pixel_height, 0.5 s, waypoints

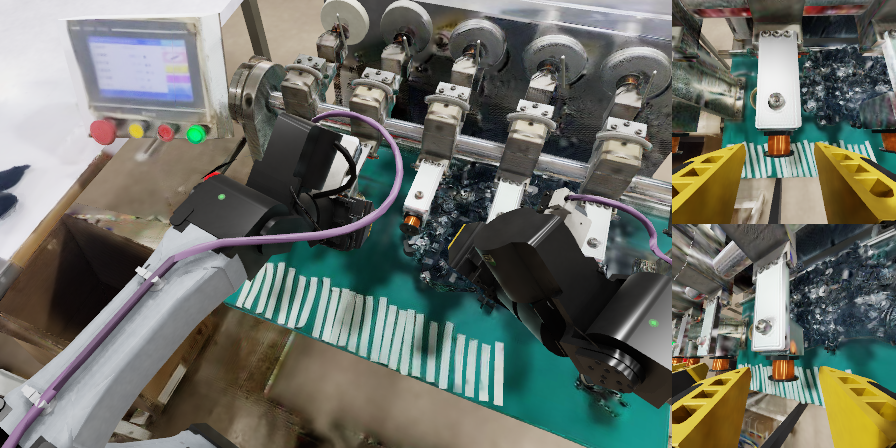R 144 524 272, -10 68 73, 81 48 -34, 62. L -49 526 353, 25 78 57, 92 -1 -40, 63. Camera 754, -7 85 53, 100 9 0

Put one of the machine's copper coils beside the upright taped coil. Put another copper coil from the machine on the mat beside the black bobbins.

R491256232500501499457 L334209228500500500457
